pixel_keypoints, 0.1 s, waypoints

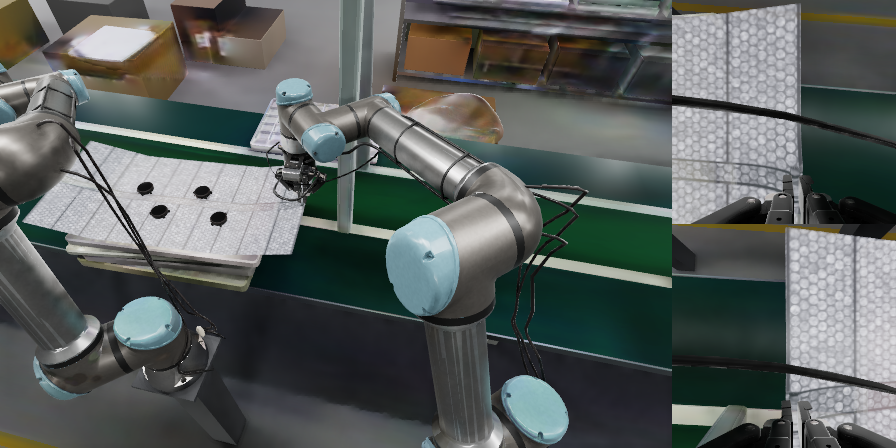R -88 -71 1061, 0 65 76, -99 -12 10, 8. L -787 -148 1129, 0 65 76, -99 -11 10, 8. Camera 978, 0 -65 -76

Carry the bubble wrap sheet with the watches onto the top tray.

R465417516472469515465467514 L201379515222429513228430514
